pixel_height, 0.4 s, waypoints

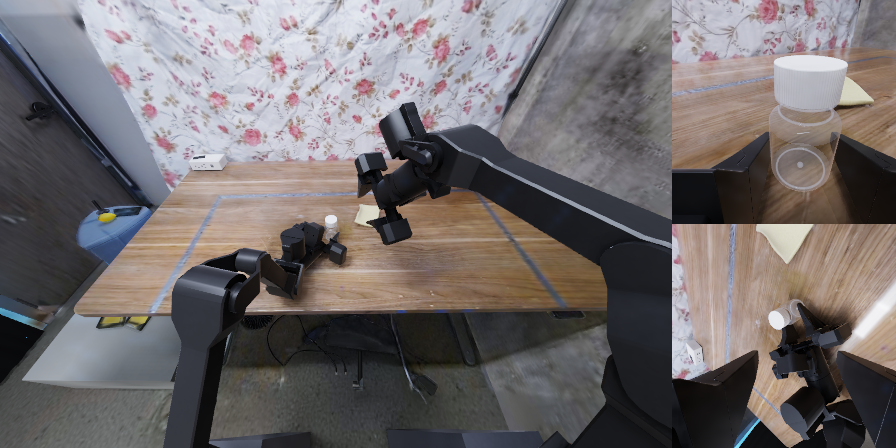R 64 332 366, -37 81 45, 30 56 -77, 59. L -25 516 457, 52 18 84, 85 0 -52, 41. Camera 541, -1 72 69, 100 1 0

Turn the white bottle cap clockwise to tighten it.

R366208210500500500501 L330232025500500500533
